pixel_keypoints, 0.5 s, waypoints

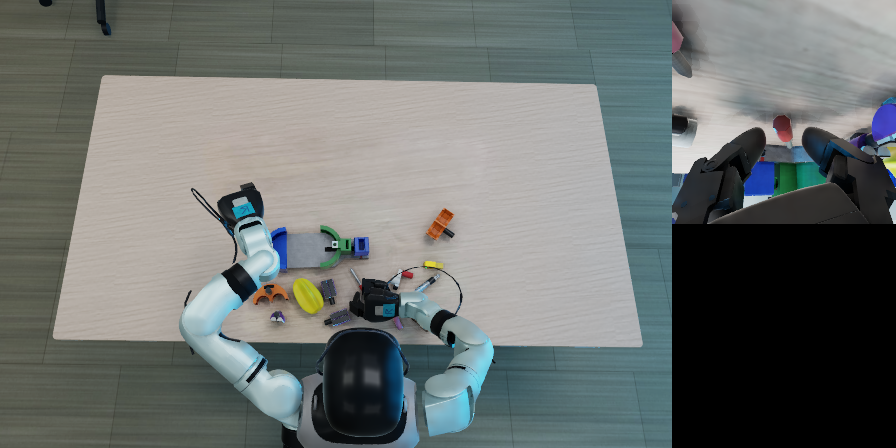R 76 175 1186, -29 -33 90, -91 39 -15, 30, tips -11 63 126, -11 101 125, -47 42 56. L -178 -5 987, -2 31 95, -16 -94 30, 94, tips 19 25 124, 20 136 130, 46 40 54. Camera 1200, 1 -30 -95

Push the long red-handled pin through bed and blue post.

R547636506536596505522606506t500500500i500501500 L408467500415460500421535500
